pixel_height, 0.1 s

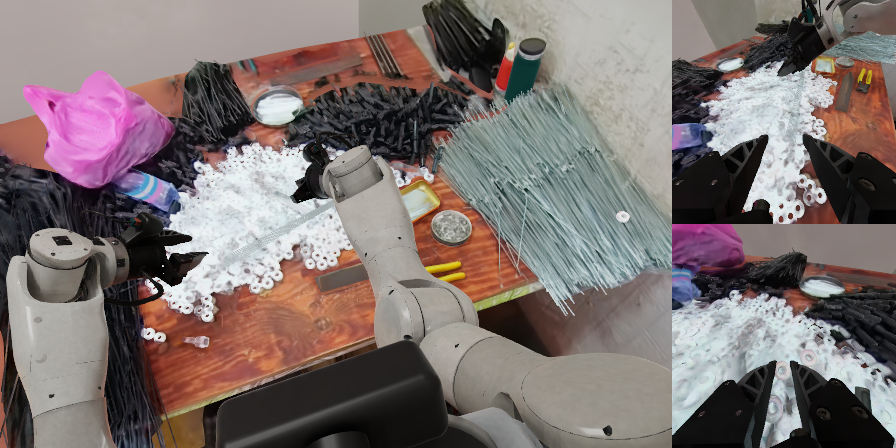R -105 844 676, -49 67 55, 75 0 67, 20. L -296 760 462, 53 67 53, 71 0 -71, 45. Camera 882, -4 83 56, 100 4 0

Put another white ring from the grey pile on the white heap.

R305182040500500500487 L193248122500500500501
